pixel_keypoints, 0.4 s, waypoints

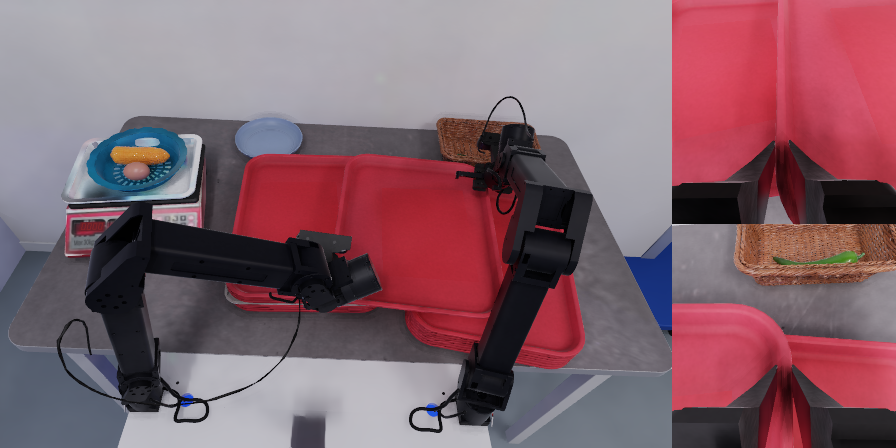R 358 -97 1039, 5 5 100, 99 12 -5, 13. L -8 88 856, 6 -12 99, 99 11 -5, 12. Camera 840, 4 -65 -76

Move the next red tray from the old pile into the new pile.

R742455469713461473722463473 L566606492569580492559578492
